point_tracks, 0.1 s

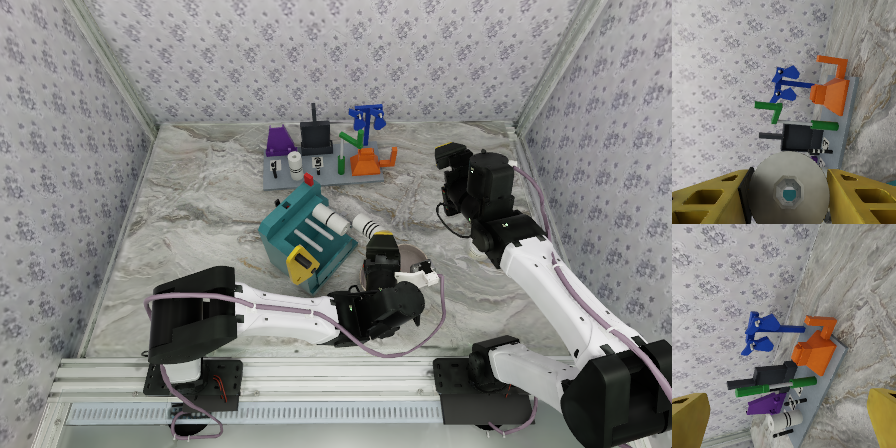R 231 -112 770, -12 -54 83, 31 77 55, 80. L 99 35 741, 15 -77 61, 16 63 76, 36. Camera 855, -1 -50 -86
0: (470.1, 198.6, 0.670)
1: (442.1, 149.9, 0.742)
2: (449.0, 190.4, 0.797)
10: (380.6, 294.1, 0.667)
11: (385.8, 249.2, 0.762)
12: (384.1, 232.7, 0.720)

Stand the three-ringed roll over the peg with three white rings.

0: (470.1, 198.7, 0.670)
1: (442.1, 149.9, 0.742)
2: (449.0, 190.6, 0.798)
10: (363.7, 254.6, 0.627)
11: (377.9, 213.6, 0.717)
12: (375.9, 205.7, 0.704)
